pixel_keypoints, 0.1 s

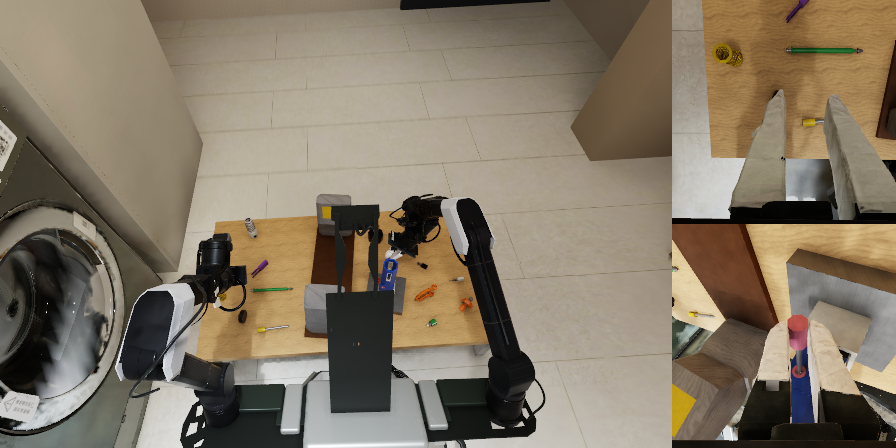R 174 105 1220, -51 60 61, 85 46 26, 12. L -274 127 999, -1 -3 100, 100 -6 0, 25. Camera 1439, -3 -56 -83

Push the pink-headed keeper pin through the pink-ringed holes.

R577517497551548499555552496 L383583500405571500391572500
